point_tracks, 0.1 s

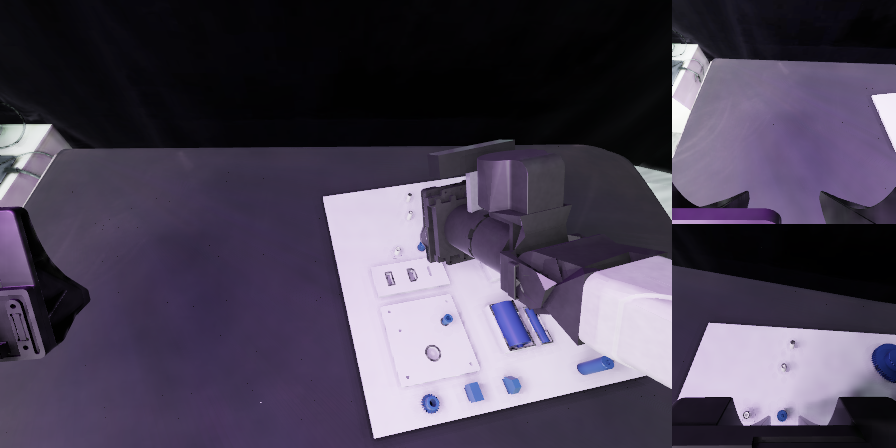R 150 21 504, -20 -26 95, 97 -22 14, 28. L -262 69 282, -9 -24 97, 100 -6 8, 73. Camera 491, 1 -55 -84
0: (482.0, 267.6, 0.390)
1: (419.0, 241.2, 0.500)
2: (448.1, 234.2, 0.507)
10: (-157.9, 417.3, 0.166)
11: (89.3, 300.0, 0.286)
12: (-26.4, 308.4, 0.279)

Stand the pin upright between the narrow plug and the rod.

0: (476.0, 271.2, 0.402)
1: (415.2, 243.3, 0.511)
2: (443.4, 236.6, 0.518)
10: (-157.8, 416.9, 0.167)
11: (89.6, 300.1, 0.286)
12: (-27.1, 308.5, 0.279)
